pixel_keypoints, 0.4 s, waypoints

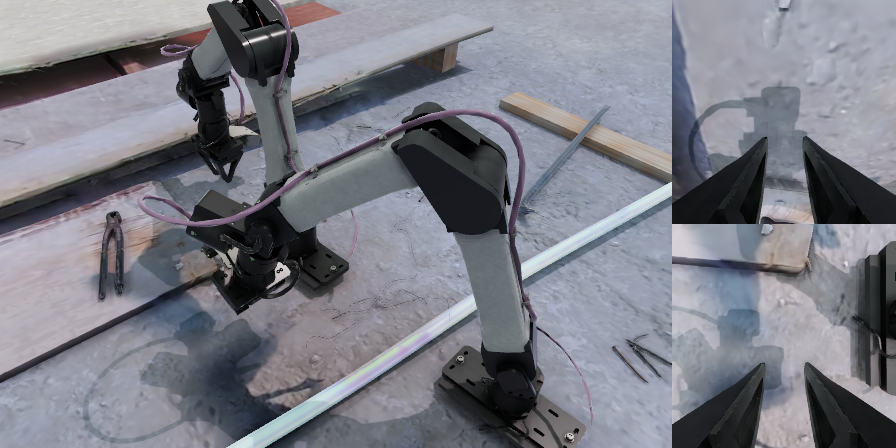R -149 118 866, -27 49 83, 73 -46 51, 39. L -253 -113 1184, 0 76 65, 73 45 -52, 35. Camera 713, 0 -77 -64

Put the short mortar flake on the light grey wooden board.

R472593398435671392467635406 L413327541423402543414386542
